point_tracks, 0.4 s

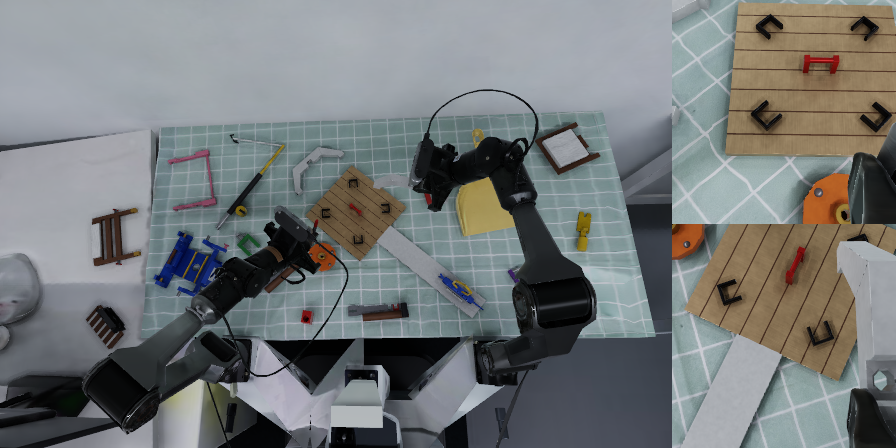R 184 -86 917, -43 14 89, 27 -92 27, 16. L -56 26 935, 51 -31 80, 75 62 -23, 8. Camera 1062, -6 -30 -95
0: (457.9, 170.7, 0.810)
1: (418.4, 191.9, 0.912)
2: (421.9, 177.1, 0.922)
10: (277.8, 256.0, 0.839)
11: (315.6, 239.6, 0.932)
12: (306.5, 231.9, 0.939)

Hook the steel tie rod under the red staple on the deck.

0: (457.9, 170.7, 0.810)
1: (419.2, 188.5, 0.914)
2: (421.2, 180.3, 0.920)
10: (295.0, 236.9, 0.857)
11: (330.9, 214.9, 0.942)
12: (324.0, 209.8, 0.946)
